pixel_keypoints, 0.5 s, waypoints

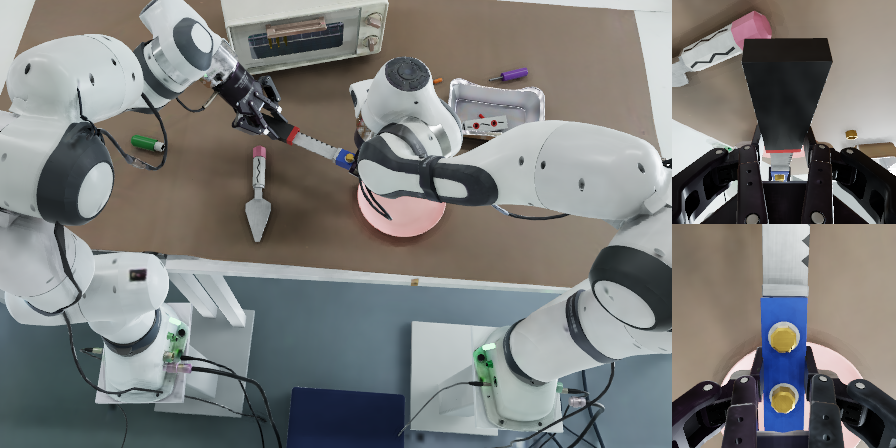R 50 -125 1151, -18 31 93, 43 -83 36, 31. L -127 -209 1179, 58 53 62, 41 -84 35, 39. Camera 1111, 2 -38 -92

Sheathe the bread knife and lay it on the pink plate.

R505354513492400516496389507 L404300500444352494440361505
